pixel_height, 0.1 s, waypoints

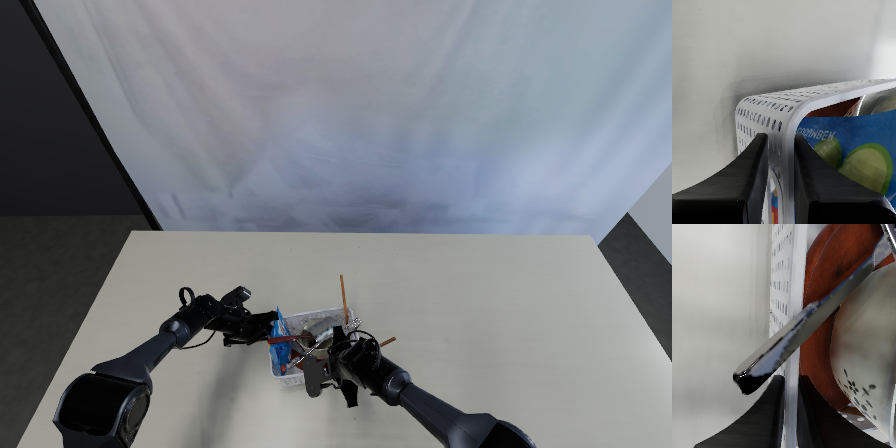R 15 831 309, -15 95 28, -20 -31 93, 7. L -156 844 399, 55 80 24, 79 -59 15, 13. Camera 942, 1 74 68, 100 -1 0

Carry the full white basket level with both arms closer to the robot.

R339366099503499500493 L271332089501494496495
